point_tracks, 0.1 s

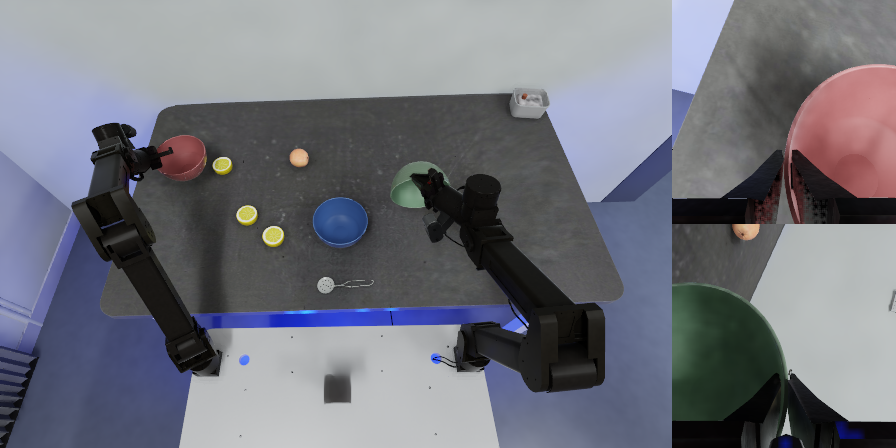R 184 -107 854, -56 -55 62, -37 -50 -78, 4. L -519 -181 1054, -4 -20 98, 96 -28 -2, 5. Camera 920, -2 -51 -86
0: (455.0, 204.6, 0.780)
1: (416.6, 180.9, 0.863)
2: (414.4, 174.6, 0.844)
10: (133.5, 161.9, 0.937)
11: (158.7, 159.3, 1.054)
12: (150.5, 161.8, 1.055)

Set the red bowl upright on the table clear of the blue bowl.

0: (455.1, 204.6, 0.780)
1: (416.4, 180.4, 0.862)
2: (414.7, 175.2, 0.846)
10: (121.7, 160.5, 0.957)
11: (146.0, 158.6, 1.075)
12: (139.5, 160.9, 1.075)
